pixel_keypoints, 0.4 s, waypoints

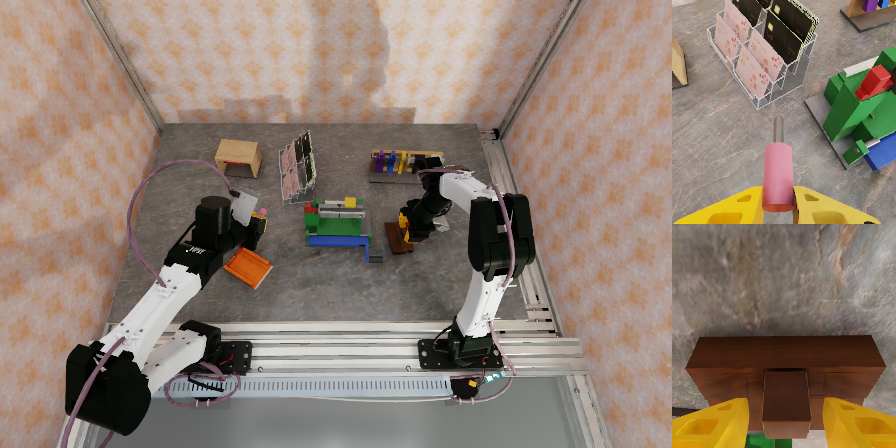R 198 21 1036, -34 53 78, 20 85 -49, 37. L -194 -13 902, 35 -35 87, 90 37 -21, 14. Camera 953, 1 -49 -87

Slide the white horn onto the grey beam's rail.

R596466462571490470580520464 L392519500426495501417489499
